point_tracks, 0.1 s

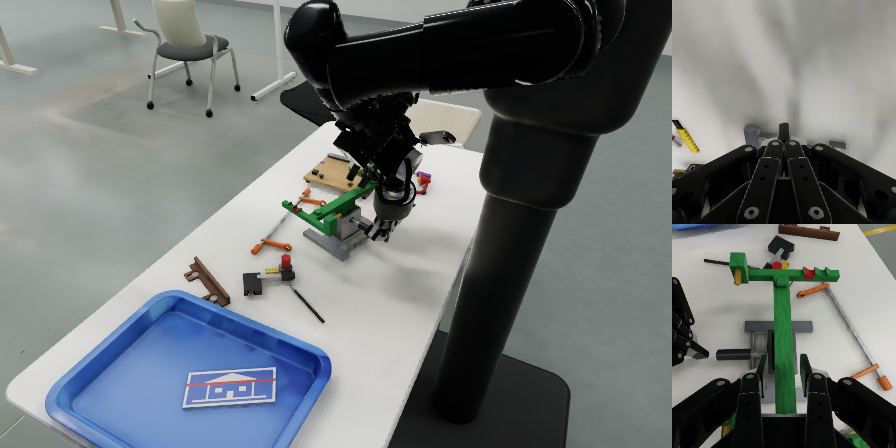R 47 -98 1029, -49 85 17, -68 -50 54, 34. L 104 26 991, -3 53 85, -68 61 -41, 0. Camera 677, 1 -80 -60
0: (385.2, 131.1, 1.008)
1: (366.1, 185.1, 1.014)
2: (348.9, 174.0, 1.043)
10: (392.6, 204.1, 0.889)
11: (381.9, 239.2, 0.986)
12: (387.8, 233.3, 0.995)

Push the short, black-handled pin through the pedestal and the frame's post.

10: (391.8, 203.8, 0.890)
11: (381.1, 238.8, 0.988)
12: (387.1, 233.0, 0.996)
